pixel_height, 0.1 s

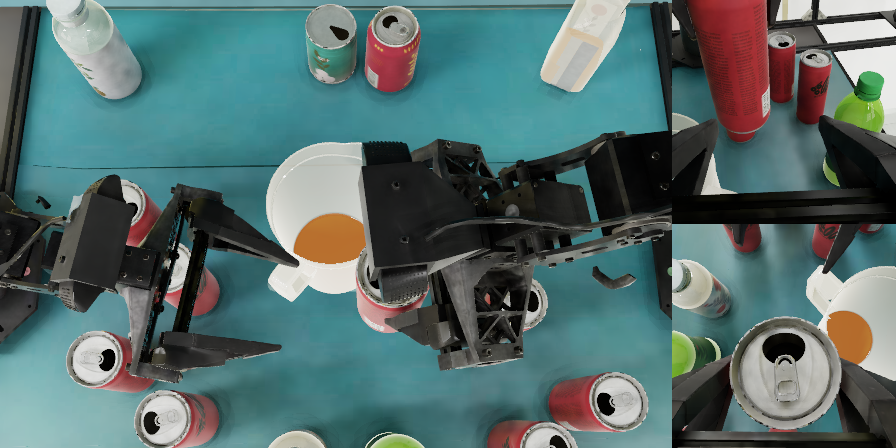R 37 506 104, -56 83 -7, -13 -1 99, 55. L -54 535 91, 96 21 -17, -17 -1 -98, 65. Camera 807, -1 96 28, 100 1 0

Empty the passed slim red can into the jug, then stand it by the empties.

R374295309500498502488 L276302272500500500500
